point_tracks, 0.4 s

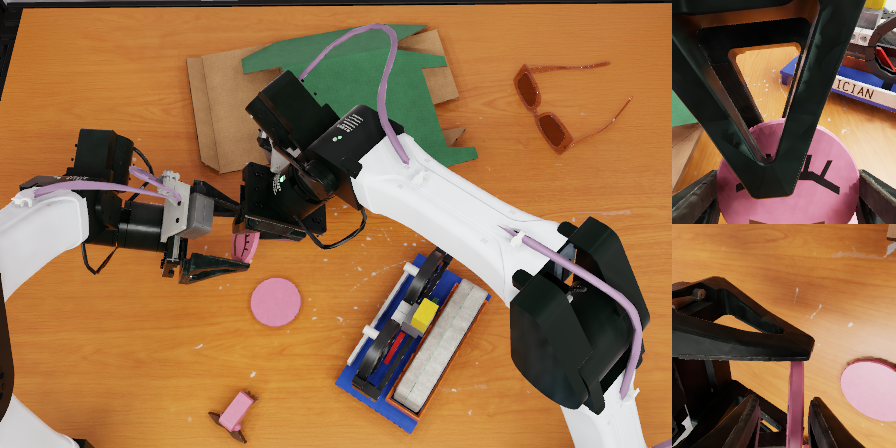R -104 5 791, -58 39 72, 81 22 54, 27. L -118 18 807, 94 13 30, -1 93 -38, 67. Camera 850, -2 -40 -92
0: (304.0, 185.6, 0.705)
1: (232.4, 223.7, 0.778)
2: (266.9, 232.2, 0.804)
10: (140.5, 226.0, 0.771)
11: (238.5, 272.5, 0.791)
12: (243.2, 206.7, 0.823)

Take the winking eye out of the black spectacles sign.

0: (320.9, 173.6, 0.684)
1: (243.3, 213.9, 0.756)
2: (284.3, 224.7, 0.785)
10: (137.0, 227.2, 0.774)
11: (235.6, 270.3, 0.794)
12: (239.0, 208.9, 0.827)
